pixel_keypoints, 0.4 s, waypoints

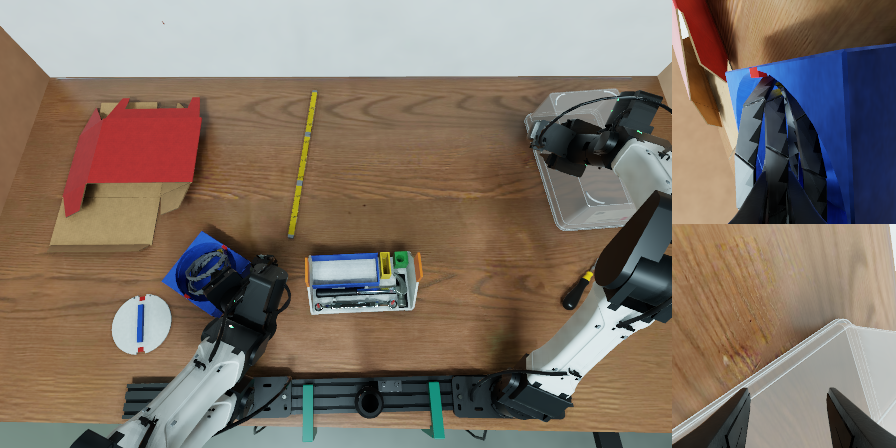R 465 -170 851, -13 -26 96, 30 -93 -21, 41. L -234 105 773, -59 -37 72, 36 67 64, 9. Camera 820, -2 -37 -93

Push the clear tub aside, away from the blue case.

R759377433708397444722350442 L410627509390590514378570502
